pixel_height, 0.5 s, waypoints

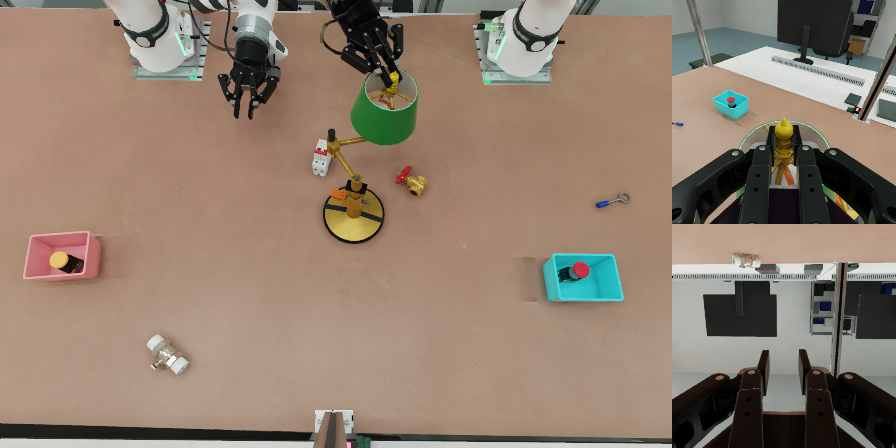R -214 814 565, -7 12 -99, 100 0 -7, 29. L 103 650 526, 48 29 -83, -86 -4 -51, 20. Camera 1027, 0 94 34, 100 0 0

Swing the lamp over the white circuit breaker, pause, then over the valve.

R244113213500500500501 L392078377500500500515
